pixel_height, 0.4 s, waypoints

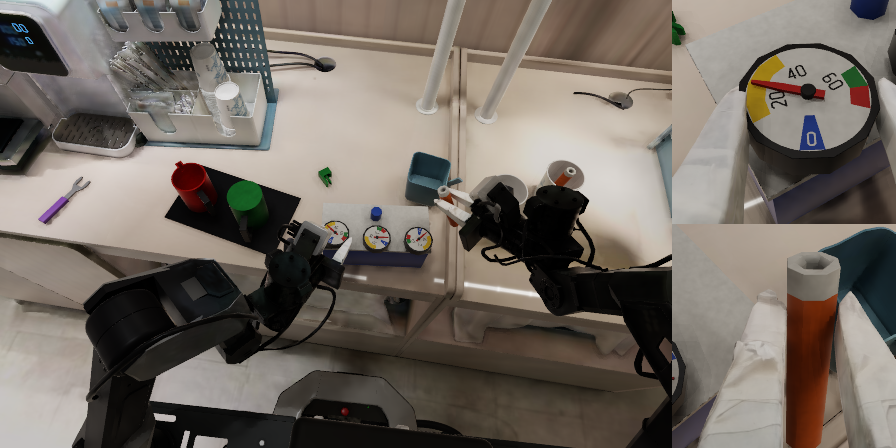R 196 603 358, -57 40 72, 71 -18 67, 18. L -5 640 299, 46 36 81, 87 0 -50, 50. Camera 762, 0 89 45, 100 0 0

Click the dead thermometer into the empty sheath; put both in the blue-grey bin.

R446198159500500500482 L333215202502500498458
